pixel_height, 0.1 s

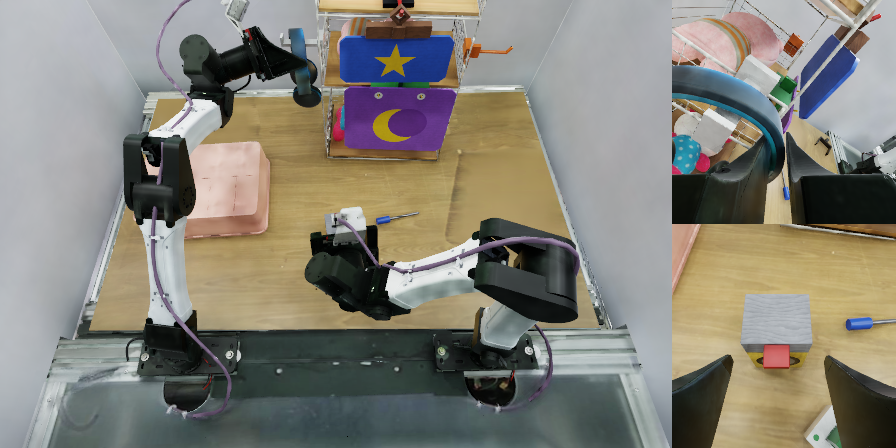R -5 772 393, -12 31 94, 99 0 13, 80. L -89 550 696, 95 -20 25, 8 -59 -80, 12. Camera 861, -2 87 49, 100 2 0

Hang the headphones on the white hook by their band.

R342240089500500500501 L300061306501497499488
